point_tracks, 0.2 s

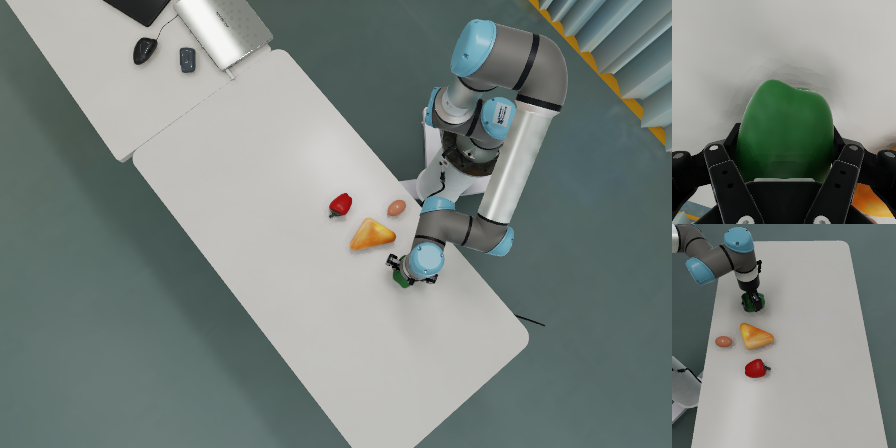R 206 138 1382, -1 18 98, -91 -41 7, 74. Camera 1413, 1 -18 -98
0: (413.9, 267.9, 1.263)
1: (421.7, 278.4, 1.378)
2: (391.9, 264.8, 1.385)

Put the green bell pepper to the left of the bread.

0: (413.9, 267.9, 1.264)
1: (424.0, 279.4, 1.378)
2: (389.6, 263.8, 1.385)
